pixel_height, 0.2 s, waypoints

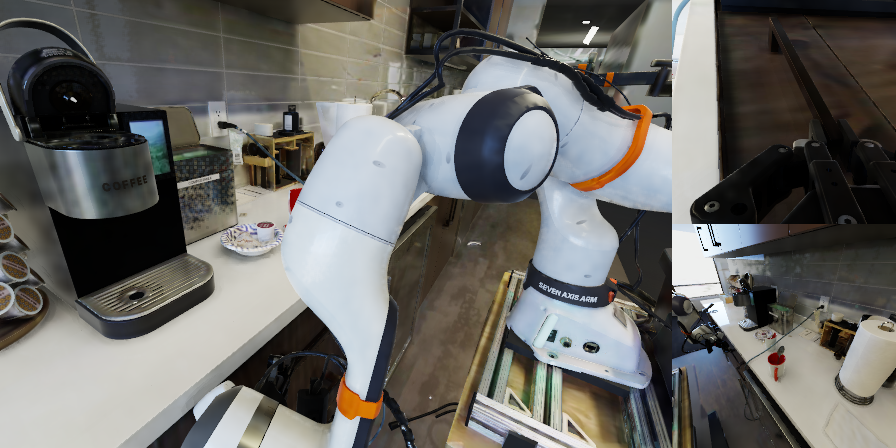R -65 508 464, 17 26 95, -5 97 -25, 17. Camera 590, 2 40 92, 100 -6 0

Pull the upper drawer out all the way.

R308378078500501499483
